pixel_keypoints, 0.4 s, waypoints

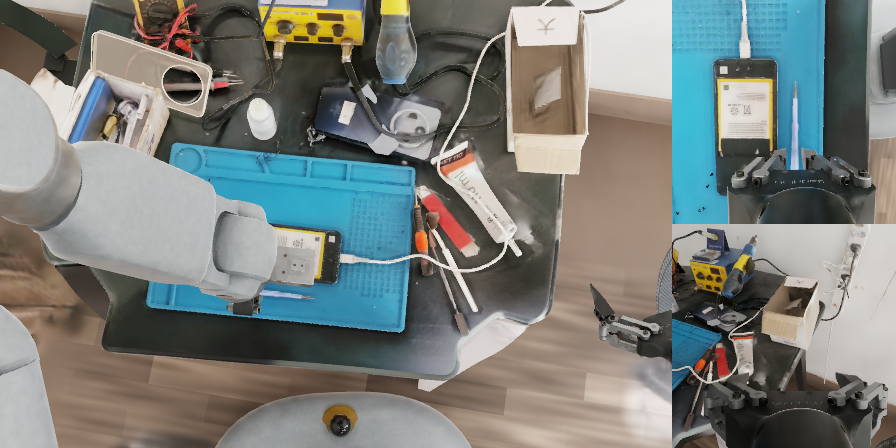R 351 56 993, -22 -61 76, 96 -29 5, 102. L -110 90 1144, 0 22 98, -10 97 -21, 19. Camera 1152, 0 -21 -98

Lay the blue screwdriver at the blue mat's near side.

L409577491417621492422574493
